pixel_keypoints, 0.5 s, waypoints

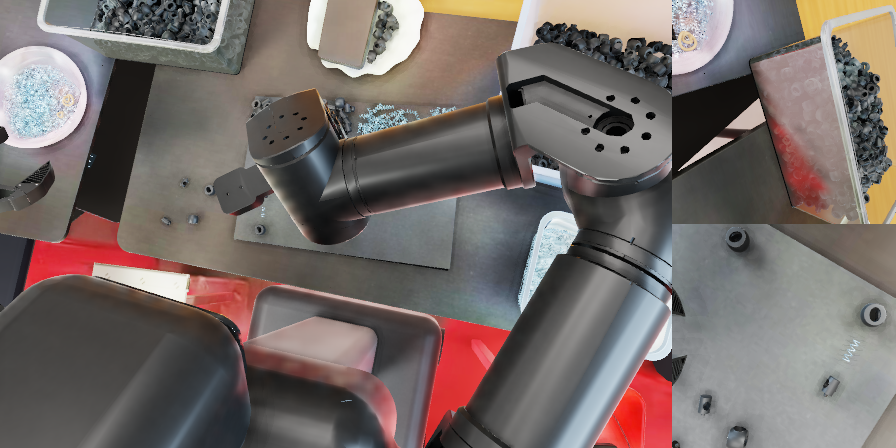R -5 -65 822, 16 11 98, -39 -91 16, 25. L -457 -122 823, 55 -63 55, 82 55 -18, 94. Camera 850, -16 -10 -98

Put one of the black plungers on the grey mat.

R486384502507435502494391502
